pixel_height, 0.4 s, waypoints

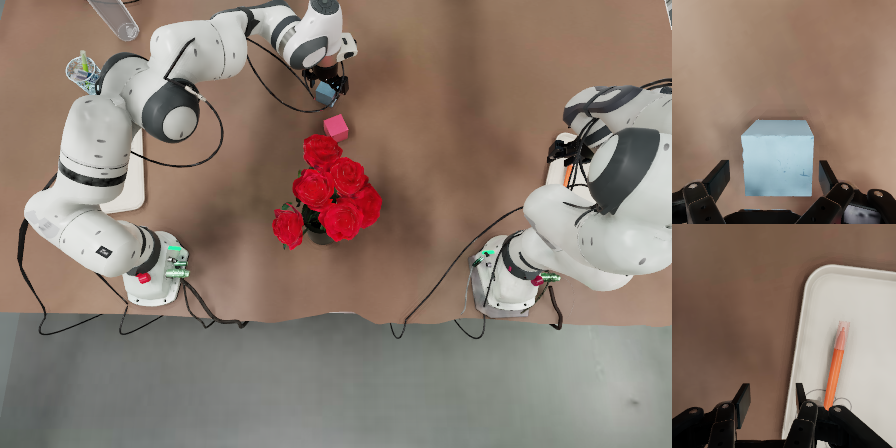R 666 1025 432, -7 100 4, 98 8 -17, 49. L -32 1078 696, -2 100 -2, 89 1 -45, 89. Camera 1122, 0 97 23, 100 0 0

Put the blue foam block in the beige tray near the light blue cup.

R543153117509480507501 L328092033502499497499
